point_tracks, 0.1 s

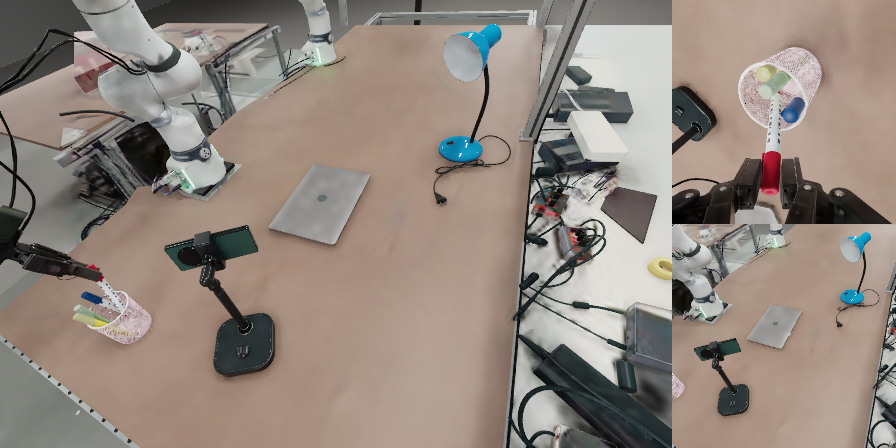R -511 102 628, 62 44 65, -68 -11 72, 16. Camera 639, -12 -66 -74
0: (16.0, 250.8, 0.550)
1: (92.2, 274.8, 0.615)
2: (90.4, 270.9, 0.641)

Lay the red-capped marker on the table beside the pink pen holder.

0: (-7.0, 221.4, 0.523)
1: (75.6, 248.3, 0.595)
2: (75.0, 246.4, 0.609)
